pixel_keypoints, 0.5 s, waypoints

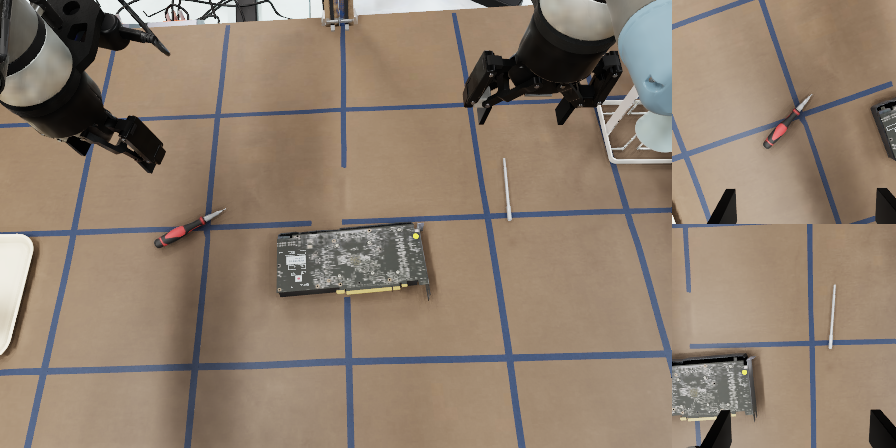R 218 -125 608, 0 37 93, 100 0 0, 88. L -266 -82 632, 8 33 94, 95 25 -17, 88. Camera 810, -5 -42 -91

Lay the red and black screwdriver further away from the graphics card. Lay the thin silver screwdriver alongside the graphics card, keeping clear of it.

R705361873660424813704425808 L303434825342516766323463773
